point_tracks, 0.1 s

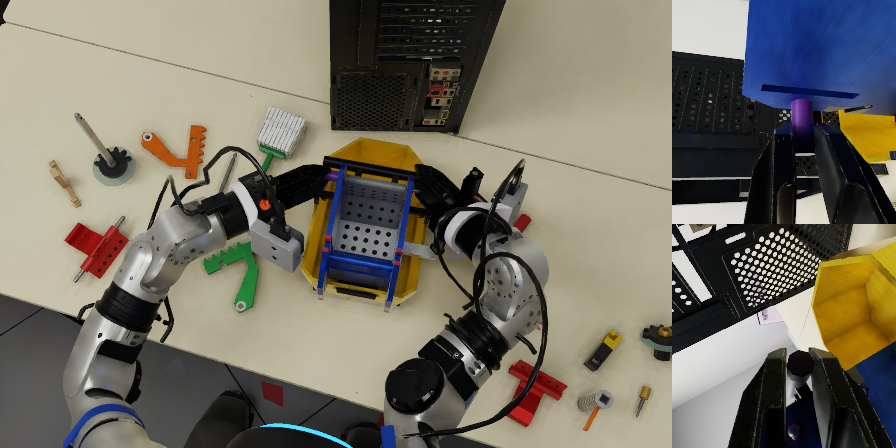R 100 -57 846, -50 -62 61, -10 73 67, 13. L -17 -55 824, 87 -40 30, -5 53 85, 12. Camera 942, 0 -32 -95
0: (482.7, 240.1, 0.773)
1: (422.6, 165.3, 0.835)
2: (417.8, 186.7, 0.857)
10: (226.8, 216.9, 0.788)
11: (321.1, 184.1, 0.837)
12: (321.8, 168.0, 0.810)

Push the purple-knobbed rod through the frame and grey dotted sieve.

0: (482.8, 240.2, 0.773)
1: (421.7, 169.5, 0.839)
2: (418.8, 182.6, 0.852)
10: (228.9, 217.2, 0.789)
11: (323.3, 181.8, 0.832)
12: (323.8, 171.6, 0.815)
